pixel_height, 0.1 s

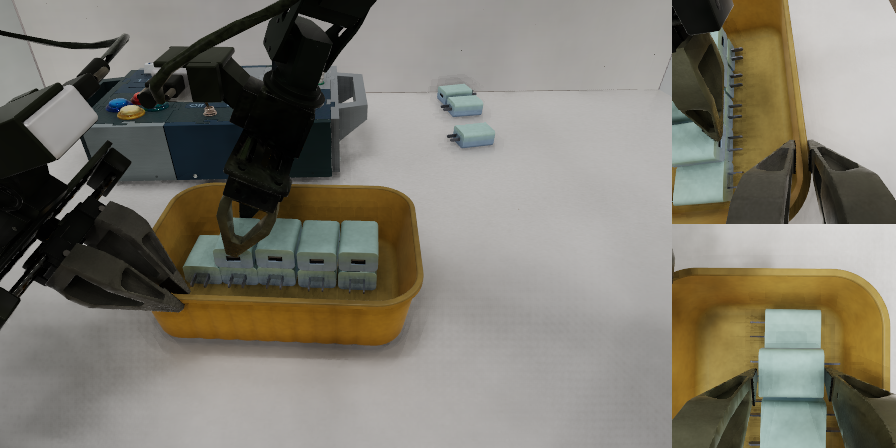R -90 254 339, -41 91 2, 6 0 100, 47. L -130 251 246, 72 69 -3, -17 13 -98, 6. Camera 310, -1 60 80, 100 2 0

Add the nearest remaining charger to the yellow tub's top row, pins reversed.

R245226056500500499515 L171298059500500500494
